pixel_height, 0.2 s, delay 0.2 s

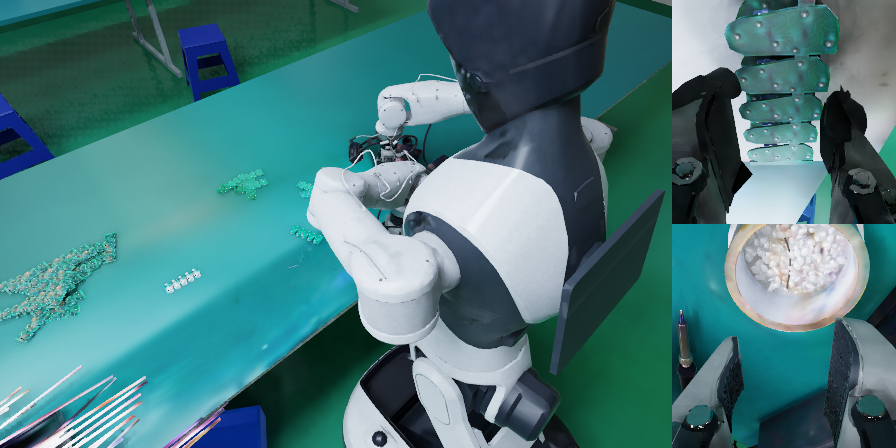R 159 893 986, 0 100 0, -1 0 100, 40. L 167 969 735, -9 99 -10, 73 0 -68, 35. Camera 999, 0 76 65, 100 0 0

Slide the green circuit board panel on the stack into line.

R385172106500500500501 L397245025500500500488
